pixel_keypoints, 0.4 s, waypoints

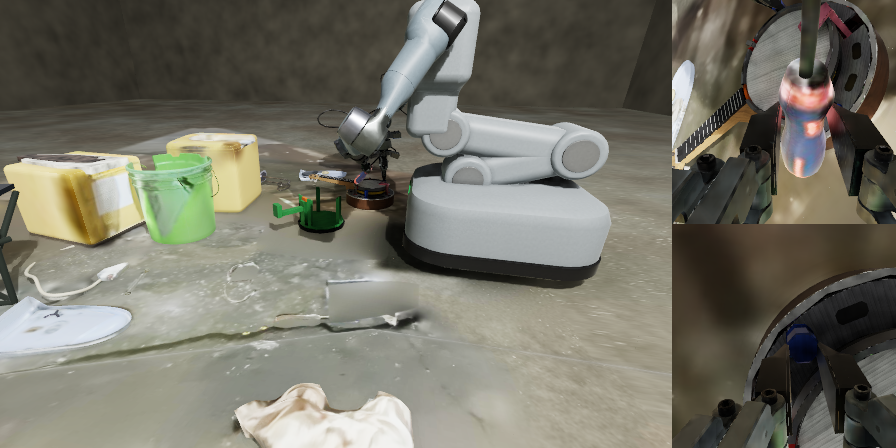R 250 -234 1785, 8 91 40, 0 40 -92, 17. L 136 -240 1511, 27 22 94, 46 82 -33, 26. Camera 603, 0 -92 -40

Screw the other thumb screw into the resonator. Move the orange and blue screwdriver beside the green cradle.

R547399500547433496548435504 L525403500532422503530416497
